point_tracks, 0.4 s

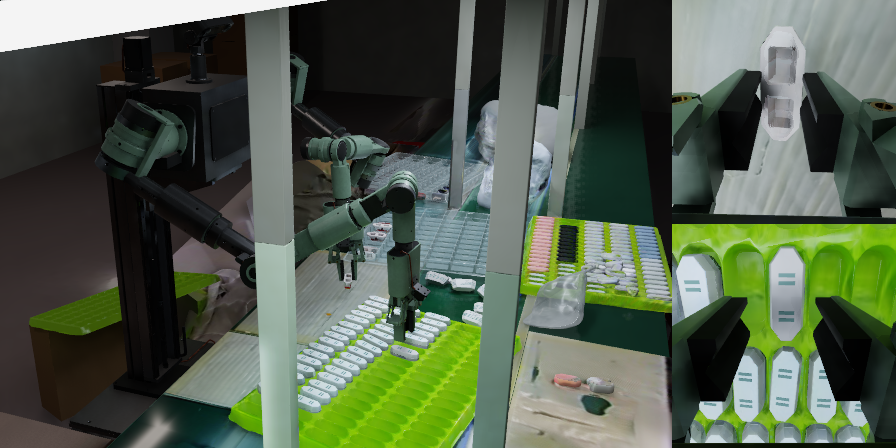R 148 230 1608, 4 93 36, -50 33 -80, 34. L 31 130 1926, 7 93 35, -99 4 10, 20. Camera 846, 0 -94 -34
0: (404.2, 280.1, 1.565)
1: (409.7, 324.9, 1.629)
2: (399.1, 335.9, 1.586)
10: (344.8, 230.9, 1.884)
11: (340.3, 274.2, 1.928)
12: (355.8, 273.7, 1.924)

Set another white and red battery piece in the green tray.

0: (403.7, 281.3, 1.566)
1: (409.3, 325.9, 1.631)
2: (398.2, 337.2, 1.586)
10: (340.5, 241.8, 1.857)
11: (337.2, 285.5, 1.900)
12: (350.8, 285.6, 1.893)
